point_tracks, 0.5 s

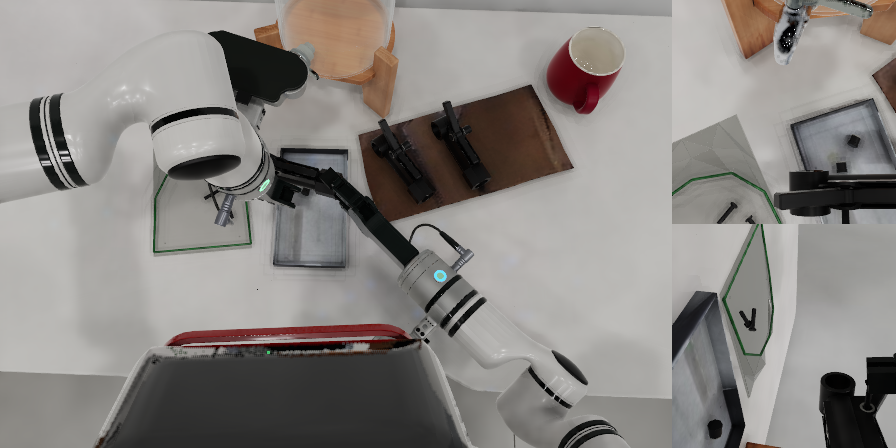R -1 -47 723, -66 -68 32, -16 -29 -94, 30. L -82 -36 706, 4 11 99, 94 32 -7, 7. Camera 796, 0 -29 -96
0: (403.4, 254.1, 0.684)
1: (338.1, 192.6, 0.746)
2: (331.5, 178.1, 0.699)
10: (248.8, 174.5, 0.587)
11: (277.7, 197.4, 0.705)
12: (256.5, 190.2, 0.707)

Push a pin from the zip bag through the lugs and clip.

0: (402.6, 254.6, 0.683)
1: (334.9, 189.1, 0.731)
2: (332.3, 183.3, 0.712)
10: (250.4, 170.6, 0.587)
11: (276.5, 192.4, 0.705)
12: (260.8, 187.1, 0.707)
